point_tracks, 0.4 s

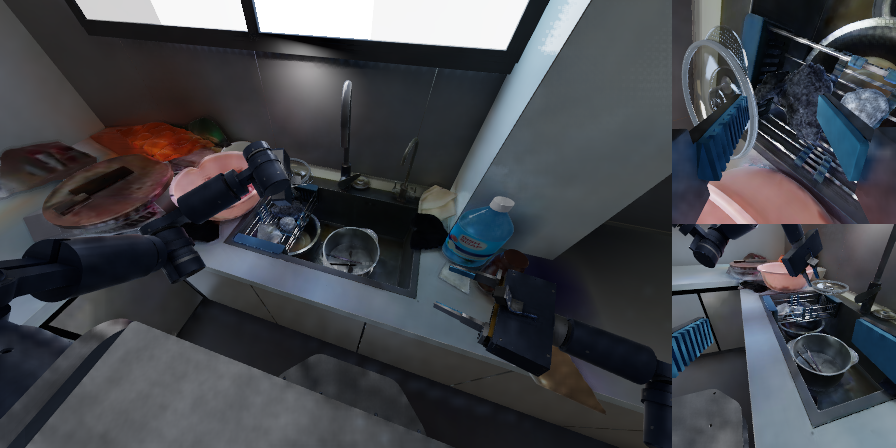R 232 130 470, -81 -28 52, 56 -64 53, 92. L -162 -128 829, 6 12 99, 6 99 -12, 44. Base. Head 17 50. Camera 661, -1 -64 -77
0: (520.3, 316.0, 0.407)
1: (440.0, 309.9, 0.440)
2: (456.5, 267.3, 0.499)
10: (281.3, 178.3, 0.710)
11: (291.5, 197.4, 0.825)
12: (290.9, 180.1, 0.832)
base: (0.000, 0.000, 0.000)
head: (0.301, 0.879)

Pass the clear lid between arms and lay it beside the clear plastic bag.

0: (520.3, 315.9, 0.407)
1: (440.0, 309.9, 0.441)
2: (456.5, 267.3, 0.499)
10: (276.1, 176.6, 0.754)
11: (283.8, 192.3, 0.873)
12: (282.9, 175.7, 0.875)
head: (0.299, 0.878)
